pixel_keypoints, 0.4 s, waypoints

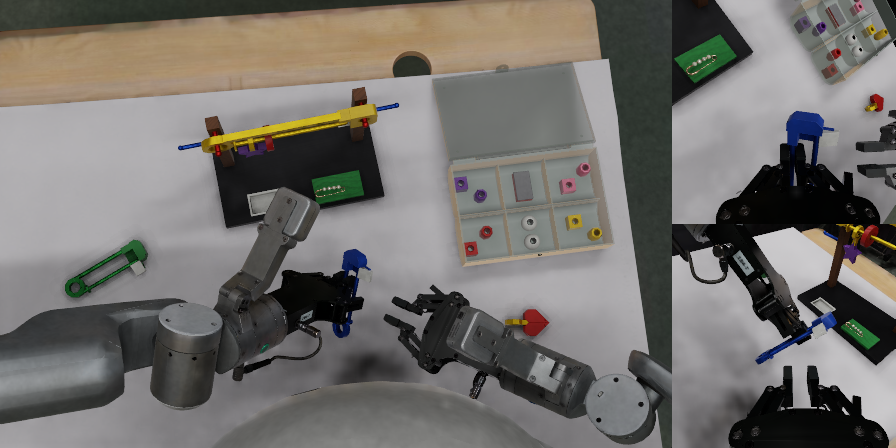R 72 99 1055, -81 -33 48, 44 -89 14, 14. L 8 67 1083, 57 -22 79, 80 36 -48, 5. Camera 1190, 0 -19 -98

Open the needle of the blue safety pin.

R674717510569661501588621509 L455659499525591496510582493
